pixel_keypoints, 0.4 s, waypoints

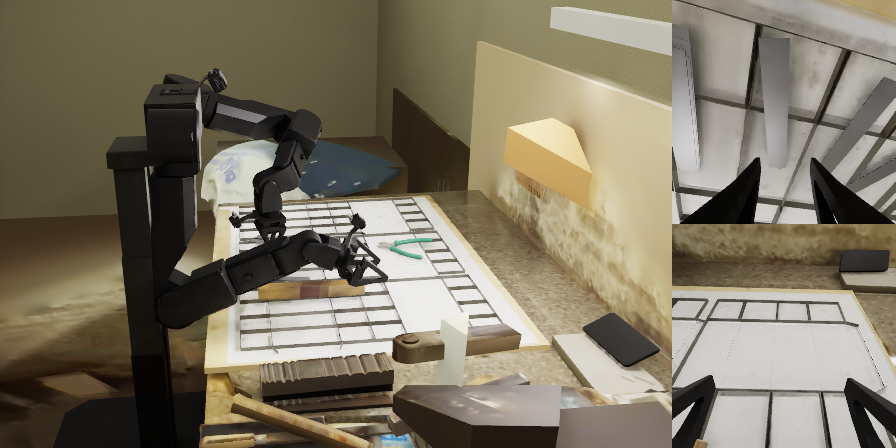R 97 102 1683, 92 31 22, 12 32 -94, 100. L -170 57 1960, 5 93 38, -36 -33 87, 38. Camera 781, 0 -94 -34

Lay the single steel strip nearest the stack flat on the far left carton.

R494543500538553498547581502 L434499506436555504441566508
